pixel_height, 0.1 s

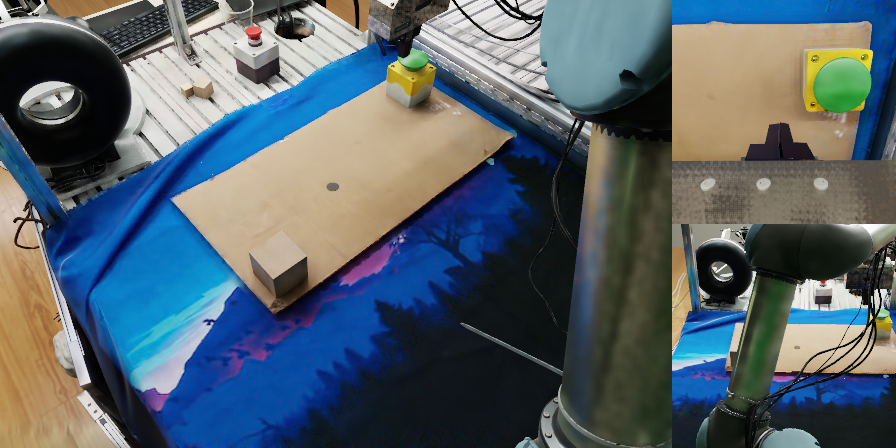R 134 478 755, 0 100 -1, 75 0 66, 0. Camera 629, 2 79 61, 100 -2 0

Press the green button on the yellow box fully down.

R418045127500500500500
